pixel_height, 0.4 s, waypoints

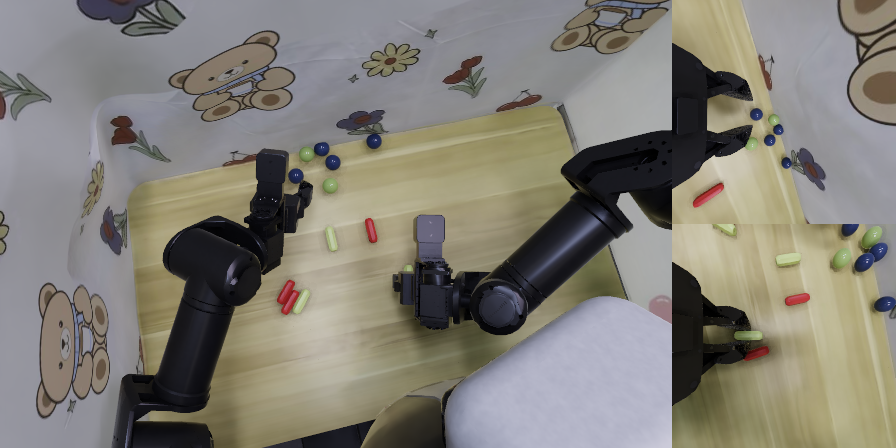R 154 940 93, 0 98 21, 100 0 -1, 18. L -93 879 284, 8 76 64, 99 0 -12, 47. Camera 956, 0 98 22, 100 0 0

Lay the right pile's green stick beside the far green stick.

R409277038500500500482 L289182077500500500501
